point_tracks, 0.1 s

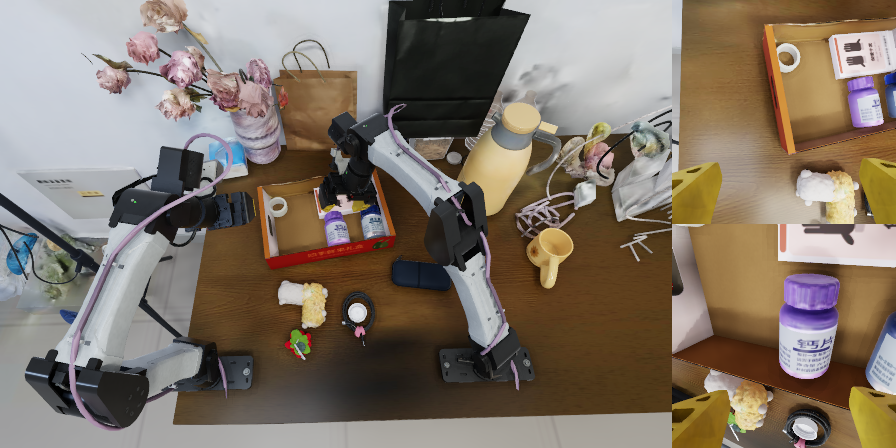R 13 -41 919, -30 59 75, 92 -3 39, 68. L -223 -23 782, 21 -1 98, 97 -16 -21, 79. Camera 919, -2 -49 -87
0: (358.3, 172.8, 0.829)
1: (324.5, 207.4, 0.902)
2: (357.6, 207.0, 0.936)
10: (194.4, 211.9, 0.665)
11: (249.9, 208.9, 0.772)
12: (206.3, 216.7, 0.792)

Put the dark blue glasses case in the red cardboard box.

0: (378.5, 179.7, 0.782)
1: (343.6, 217.0, 0.860)
2: (377.8, 205.9, 0.901)
10: (194.5, 211.9, 0.665)
11: (250.1, 209.0, 0.772)
12: (206.1, 216.8, 0.793)
